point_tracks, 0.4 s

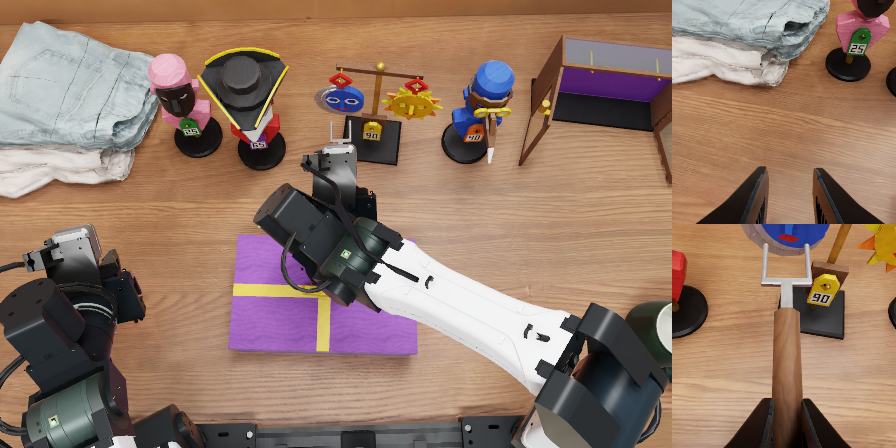R 6 -46 788, 6 -49 87, 100 -3 -9, 14. L -294 46 719, -17 -57 80, 98 -21 6, 22. Camera 899, 0 -33 -94
0: (334.9, 234.9, 0.684)
1: (328.2, 191.2, 0.789)
2: (352.3, 190.3, 0.786)
10: (87.8, 328.1, 0.623)
11: (121.2, 256.7, 0.720)
12: (88.1, 263.6, 0.718)

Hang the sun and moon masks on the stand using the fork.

0: (370.6, 236.2, 0.667)
1: (372.6, 192.9, 0.773)
2: (386.7, 196.8, 0.772)
10: (87.8, 328.1, 0.623)
11: (121.2, 256.7, 0.720)
12: (88.2, 263.6, 0.718)
